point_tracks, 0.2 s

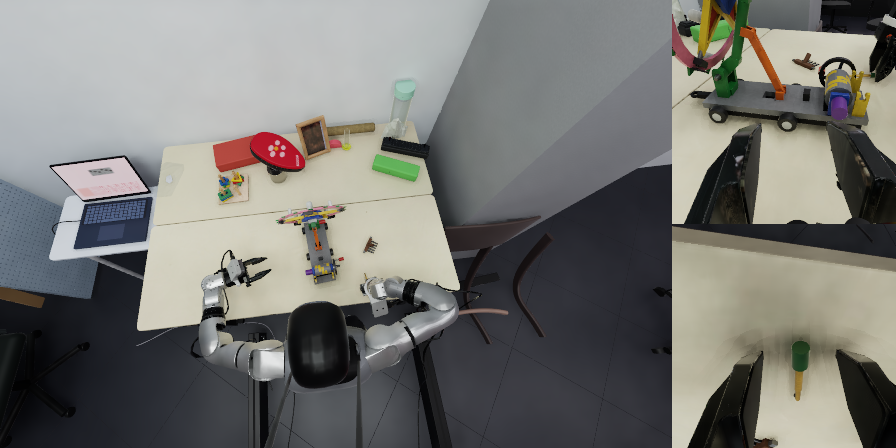R 119 223 966, -4 20 98, -96 26 -9, 43. L -230 135 891, 90 -33 28, 41 84 -35, 38. Camera 994, -2 -38 -93
0: (375.4, 287.4, 0.849)
1: (377.7, 284.2, 0.969)
2: (361.0, 289.0, 0.963)
10: (228.9, 279.1, 0.858)
11: (268.8, 272.9, 0.881)
12: (263.1, 257.3, 0.901)

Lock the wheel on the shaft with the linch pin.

0: (375.1, 287.2, 0.849)
1: (372.0, 285.5, 0.967)
2: (366.7, 287.1, 0.966)
10: (229.0, 279.1, 0.858)
11: (268.8, 273.0, 0.881)
12: (263.1, 257.2, 0.901)
